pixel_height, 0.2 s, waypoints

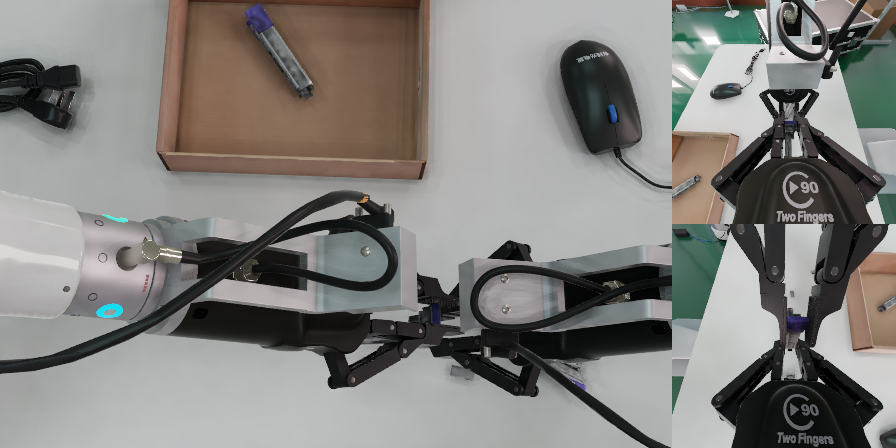R 66 780 107, -67 75 0, 0 0 100, 16. L 76 696 107, 77 64 0, 0 0 -100, 17. Camera 847, -1 97 25, 100 1 0

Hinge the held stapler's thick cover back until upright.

R424331067500500500484 L451318151501500501510
